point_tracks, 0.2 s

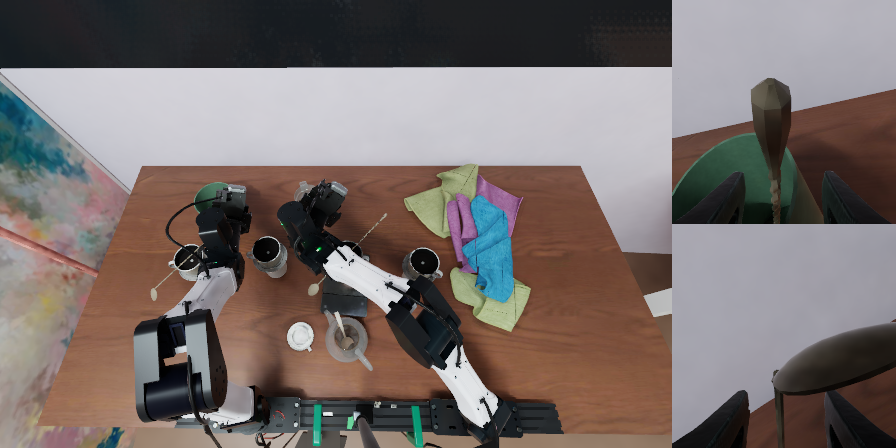R -18 -96 766, 31 -77 55, 85 49 20, 37. L -278 -66 780, -17 -71 69, 93 11 35, 37. Camera 848, -1 -47 -88
0: (312.5, 222.9, 0.701)
1: (319.5, 181.7, 0.761)
2: (338.2, 193.0, 0.772)
10: (227.7, 232.1, 0.697)
11: (242.5, 200.8, 0.790)
12: (219.8, 197.7, 0.770)

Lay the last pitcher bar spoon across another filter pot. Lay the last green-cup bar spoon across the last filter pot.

0: (311.9, 223.1, 0.702)
1: (317.5, 182.0, 0.763)
2: (336.8, 192.9, 0.774)
10: (227.2, 231.9, 0.698)
11: (241.8, 200.3, 0.789)
12: (218.8, 197.3, 0.769)
